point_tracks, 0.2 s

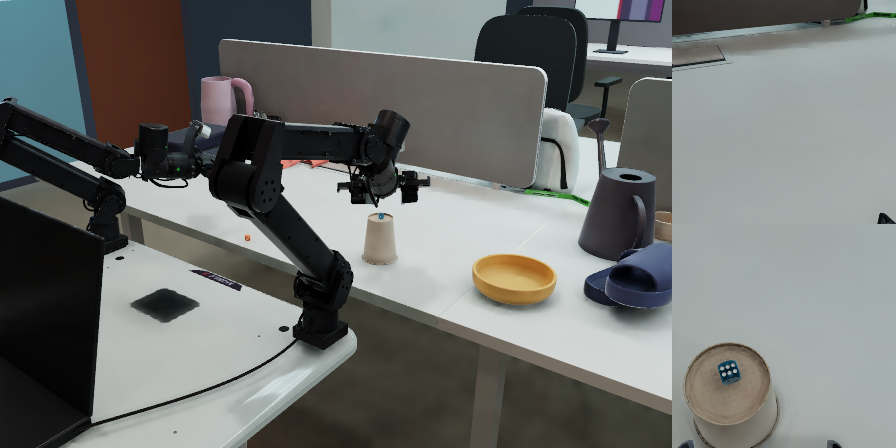R 102 -48 1203, 20 30 93, 98 -2 -21, 54. L -252 -135 1431, 86 -5 51, 50 32 -80, 88. Camera 575, 0 -92 -39
0: (379.7, 176.7, 1.092)
1: (369.4, 200.3, 1.211)
2: (407.0, 199.2, 1.196)
10: (177.2, 166.4, 1.370)
11: (236.5, 172.1, 1.388)
12: (220.1, 160.6, 1.474)

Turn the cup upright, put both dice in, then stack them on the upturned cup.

0: (385.8, 155.4, 1.118)
1: (372.7, 197.8, 1.215)
2: (400.0, 195.5, 1.214)
10: (196.1, 164.9, 1.354)
11: (254.6, 173.1, 1.349)
12: (245.0, 159.8, 1.443)
